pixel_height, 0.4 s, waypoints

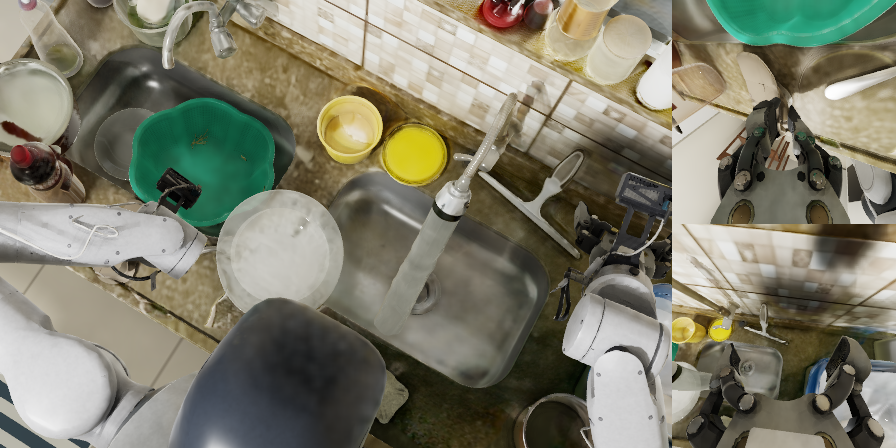R 392 1087 316, 31 59 75, 93 -1 -37, 121. L -326 1377 357, -34 92 21, 78 40 -48, 9. Camera 1416, 0 96 28, 100 0 0

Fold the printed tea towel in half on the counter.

L150249035498500498498
